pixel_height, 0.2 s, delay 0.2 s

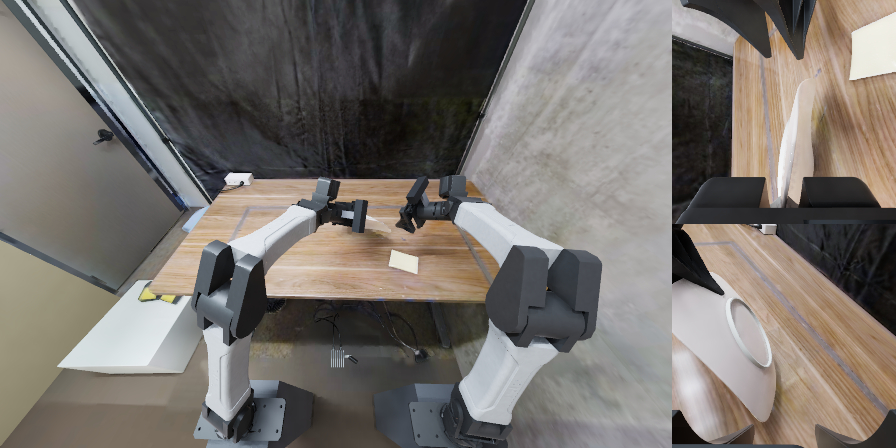R 233 493 486, -61 53 58, 57 -21 79, 58. L 41 475 502, 68 56 48, -14 74 -66, 3. Camera 650, -1 72 69, 100 2 0

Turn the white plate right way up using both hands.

R403221218510488499500 L342212218480501490497
